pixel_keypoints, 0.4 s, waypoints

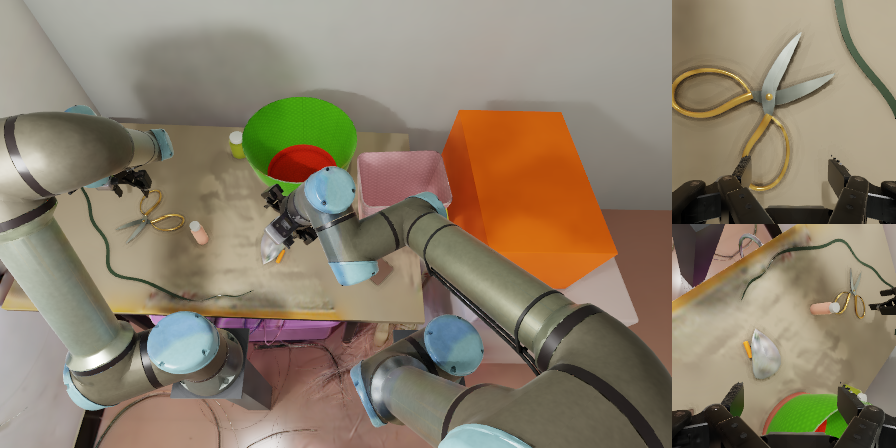R -125 -9 895, -40 14 91, -65 -74 -17, 88. L -619 -94 1180, -4 50 86, -100 2 -5, 74. Camera 1051, 2 -50 -87

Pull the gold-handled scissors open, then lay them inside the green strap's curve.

R462481500461517499432470501 L277408476277447478313446479
